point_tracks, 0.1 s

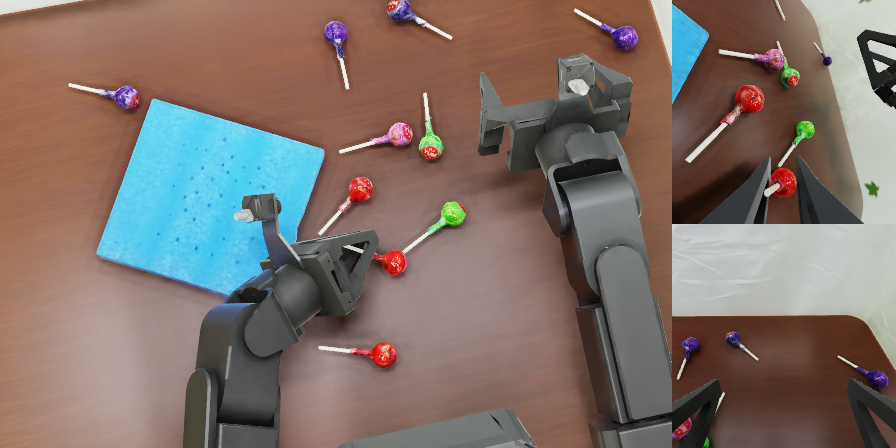R 198 -148 1007, -19 -78 59, 98 -20 6, 99. L 26 18 1037, 67 -50 55, 60 -7 -80, 20. Camera 1055, 0 -24 -97
0: (575.1, 166.3, 0.936)
1: (476.8, 86.9, 1.003)
2: (592.7, 64.6, 1.010)
10: (279.6, 305.2, 0.971)
11: (373.9, 240.7, 1.021)
12: (349.9, 243.0, 1.052)

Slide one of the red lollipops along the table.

10: (276.7, 309.9, 0.974)
11: (371.6, 245.3, 1.023)
12: (346.7, 247.5, 1.056)
